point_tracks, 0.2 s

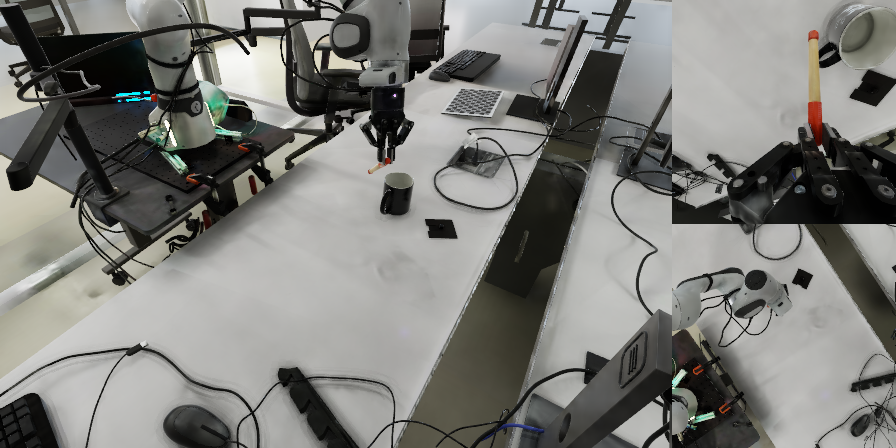R 121 -157 882, 3 92 39, 96 -14 24, 15. Camera 686, 0 -75 -66
0: (387.4, 106.7, 0.835)
1: (379.5, 159.6, 0.878)
2: (393.1, 158.2, 0.886)

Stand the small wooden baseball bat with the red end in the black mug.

0: (400.7, 102.0, 0.852)
1: (395.6, 154.4, 0.888)
2: (403.5, 153.9, 0.891)
